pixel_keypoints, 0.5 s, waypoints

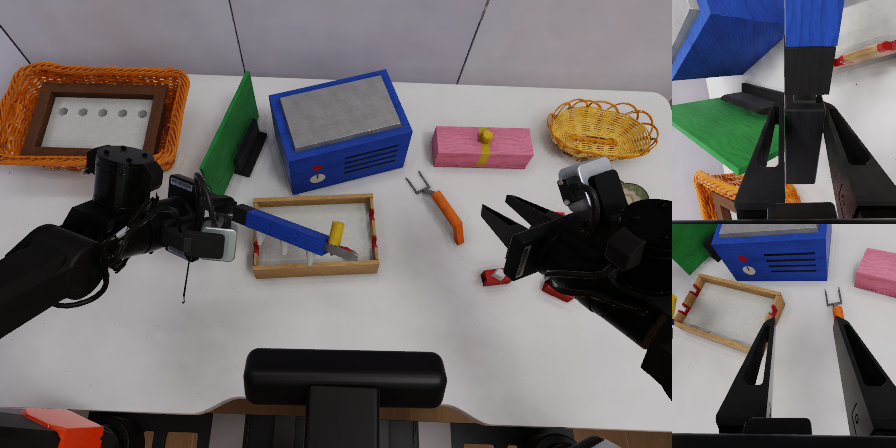R 188 -19 565, -46 -52 72, 89 -28 36, 35. L -158 -22 704, 51 -19 84, -16 93 32, 22. Camera 744, 2 -41 -91

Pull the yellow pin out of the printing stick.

R748655447626566417662529434 L367514496439476468438458471
